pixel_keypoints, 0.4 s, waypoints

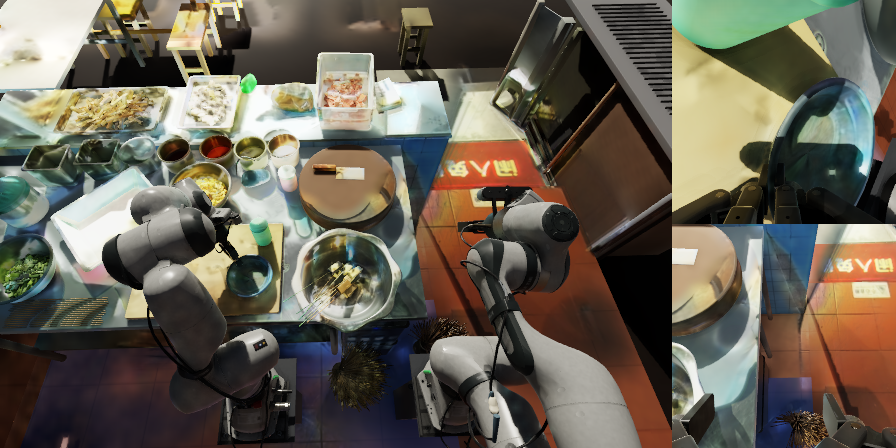R 399 9 983, -2 2 100, 100 0 2, 89. L -364 143 1298, 43 80 42, 53 15 -83, 9. Camera 1249, 0 -50 -87

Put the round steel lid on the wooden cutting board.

L383520501403559503402557496
